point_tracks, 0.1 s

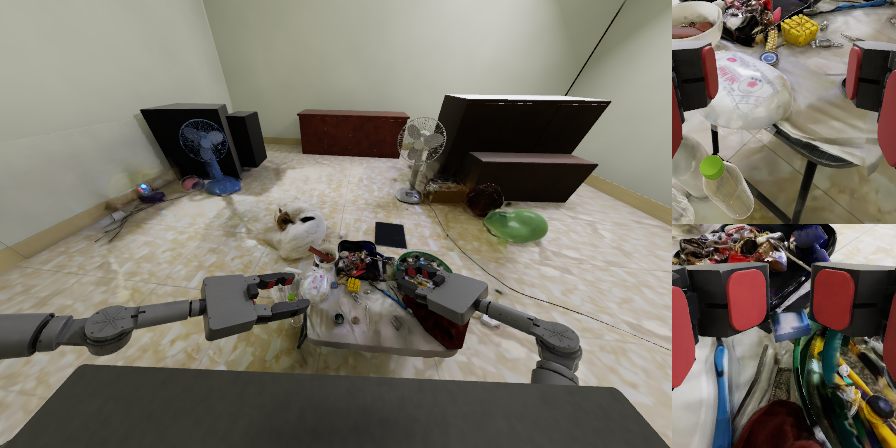R 281 213 815, -52 -11 85, 82 -35 46, 3. L -144 249 695, 72 11 68, 52 57 -64, 106. Base. Camera 775, 1 -79 -62
0: (426.6, 283.5, 0.714)
1: (399.1, 274.3, 0.810)
2: (402.6, 271.9, 0.820)
10: (265.2, 296.4, 0.613)
11: (304.0, 305.7, 0.655)
12: (290.7, 278.4, 0.735)
base: (0.000, 0.000, 0.000)

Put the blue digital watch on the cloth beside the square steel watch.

0: (422.4, 290.6, 0.691)
1: (395.1, 280.4, 0.789)
2: (398.3, 278.1, 0.798)
